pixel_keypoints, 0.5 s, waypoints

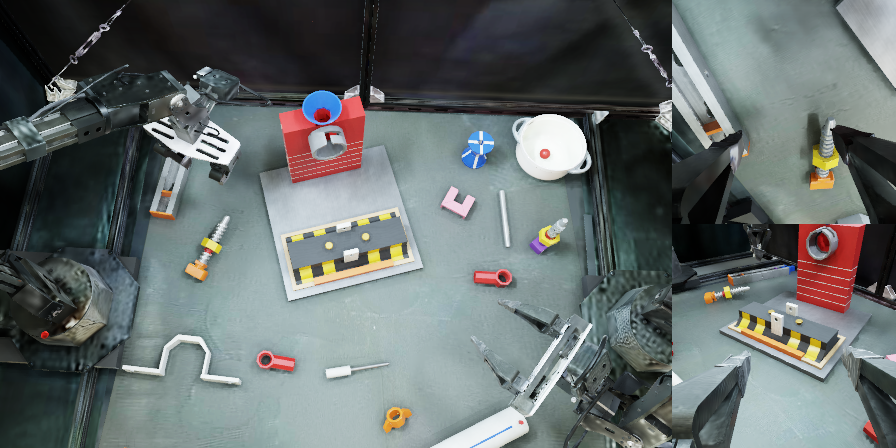R 218 139 782, -77 -57 28, 64 -73 24, 60. L -220 -88 935, 2 35 94, 90 41 -17, 59. Camera 943, 0 -36 -93

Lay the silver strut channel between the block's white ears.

R730731500638681500670615500 L304373533350430534303419524
